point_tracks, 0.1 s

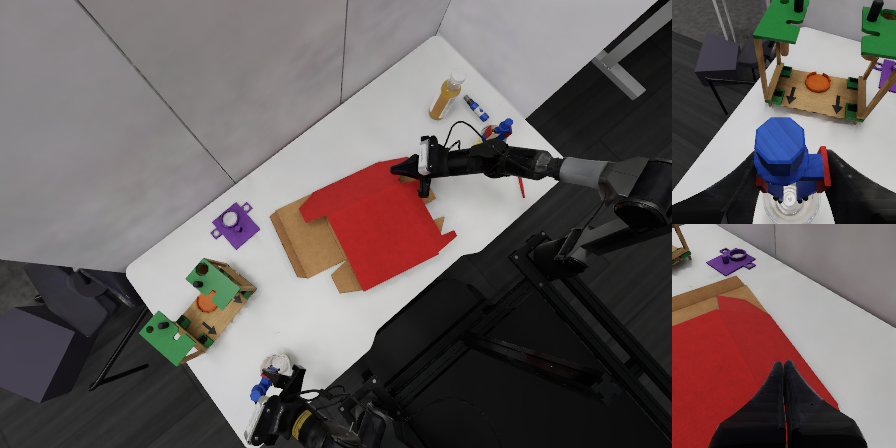R 147 -132 819, -85 3 53, 9 -98 19, 0. L -148 329 685, -70 -17 69, 40 -90 18, 43. Camera 948, 1 -20 -98
0: (446.8, 163.9, 0.756)
1: (396.2, 173.7, 0.817)
2: (396.6, 165.9, 0.821)
10: (300.3, 419.2, 0.602)
11: (270.2, 370.2, 0.691)
12: (256.8, 400.5, 0.679)

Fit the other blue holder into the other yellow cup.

0: (446.8, 163.9, 0.756)
1: (396.2, 173.7, 0.817)
2: (396.7, 166.0, 0.821)
10: (300.4, 419.2, 0.602)
11: (265.8, 380.5, 0.687)
12: (261.5, 390.1, 0.683)
